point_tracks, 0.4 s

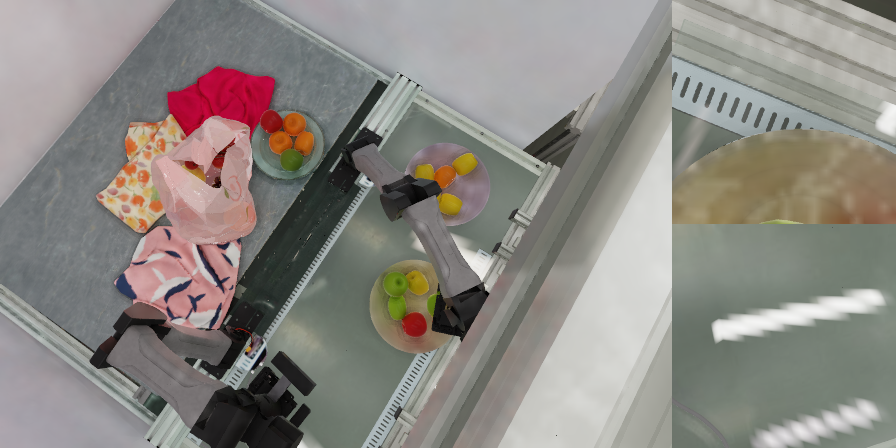R -143 415 787, 18 36 91, 75 55 -37, 74. L 250 201 931, 25 19 95, -19 97 -15, 58. Camera 1053, 0 -19 -98
0: (244.0, 431.8, 0.678)
1: (252.4, 407.3, 0.805)
2: (283.1, 441.3, 0.770)
10: (438.2, 306.6, 0.817)
11: (435.2, 321.9, 0.925)
12: (440.0, 290.2, 0.937)

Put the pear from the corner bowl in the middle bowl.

0: (244.0, 431.8, 0.678)
1: (252.3, 407.4, 0.805)
2: (283.0, 441.4, 0.770)
10: (438.3, 311.0, 0.852)
11: (435.4, 323.7, 0.961)
12: (439.5, 296.0, 0.971)
